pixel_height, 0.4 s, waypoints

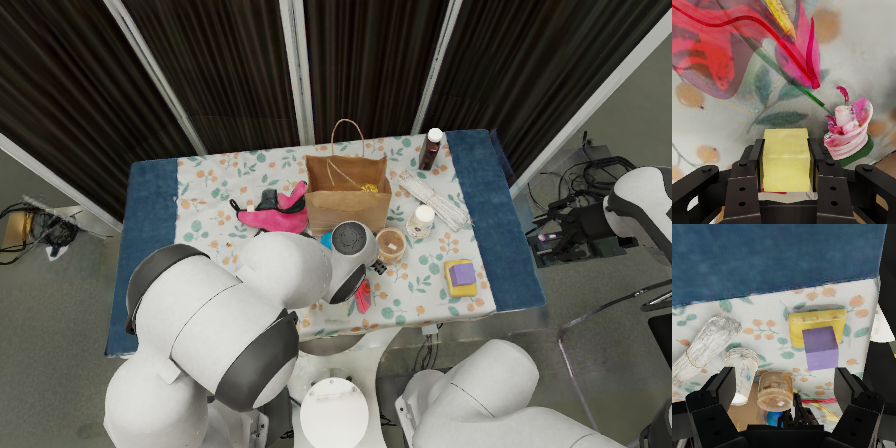R 461 833 315, -53 85 5, -5 3 -100, 70. L 72 1014 324, 18 97 18, -70 0 71, 29. Camera 1045, -2 92 39, 100 2 0

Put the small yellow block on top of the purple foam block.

R588212308495519488501 L369253101500500500486
